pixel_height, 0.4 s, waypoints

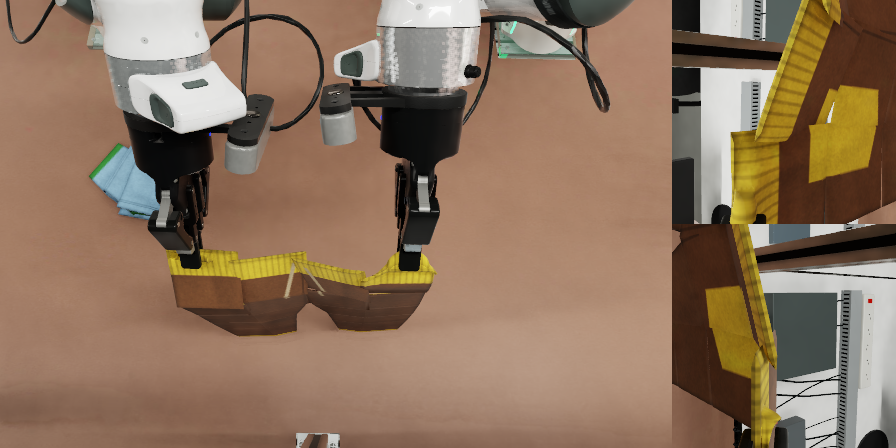R -162 532 142, -2 78 -62, -3 -62 -78, 12. L 77 499 132, -2 68 -73, 2 73 68, 12. Camera 1040, 0 95 32, 100 0 0

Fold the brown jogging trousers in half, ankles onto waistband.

R191254509500499500488 L408255542501499500488
